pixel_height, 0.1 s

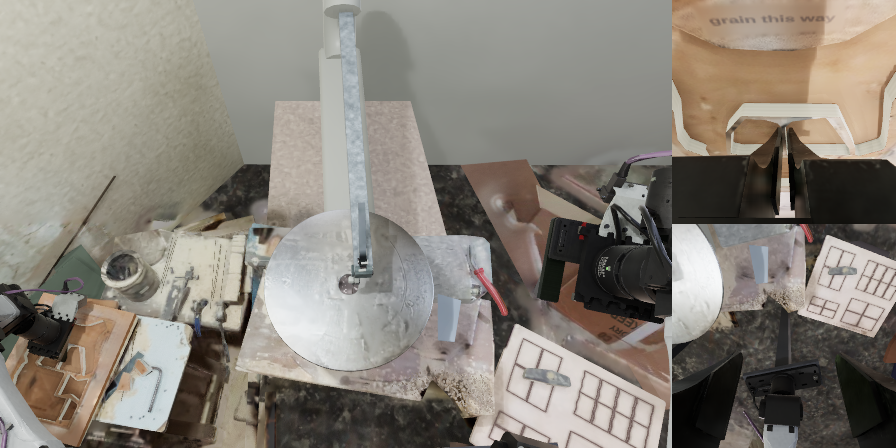R 323 564 181, 8 91 40, 98 1 -21, 87. L -669 1126 198, 0 100 -1, 98 0 -22, 4. Camera 1184, 1 89 45, 100 -1 0

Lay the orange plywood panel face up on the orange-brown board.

R575293620500500500501 L062356060500500500536
